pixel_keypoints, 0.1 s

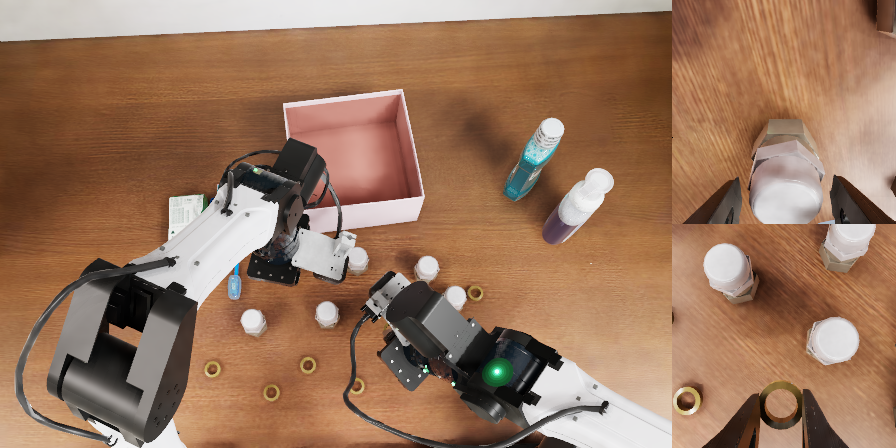R 80 145 810, -33 0 94, 71 -66 25, 19. L -76 60 892, 2 37 93, -19 91 -36, 43. Camera 894, -2 -37 -93

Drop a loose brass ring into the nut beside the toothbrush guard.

R603686500552670502566650498 L437517484443590487453525487
